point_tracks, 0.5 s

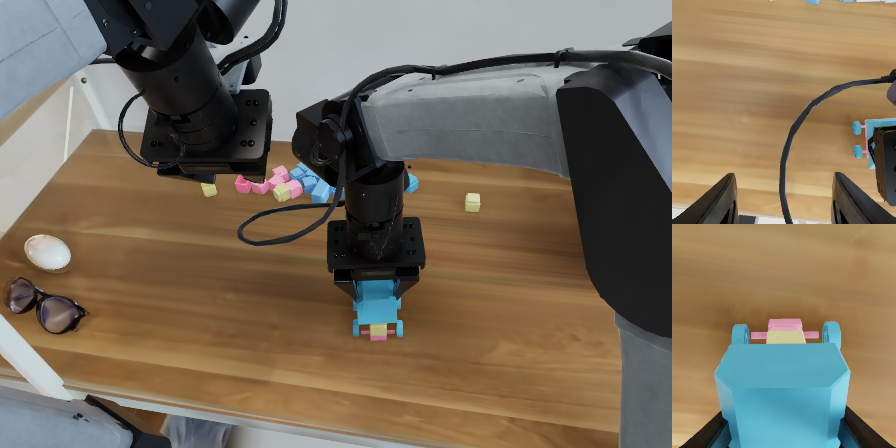R 47 78 601, 7 69 72, 100 -5 -5, 44. L -100 -52 496, 8 35 93, 100 1 -9, 47. Camera 554, -6 -69 -73
0: (374.3, 219.0, 0.515)
1: (348.9, 290.9, 0.603)
2: (402.4, 288.8, 0.599)
10: (191.5, 100.5, 0.384)
11: (267.6, 171.1, 0.493)
12: (200.8, 171.0, 0.499)

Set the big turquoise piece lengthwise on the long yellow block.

0: (373.9, 223.1, 0.519)
1: (351.3, 294.0, 0.606)
2: (400.3, 292.1, 0.603)
10: (191.2, 100.4, 0.384)
11: (267.8, 171.0, 0.493)
12: (200.4, 171.0, 0.499)
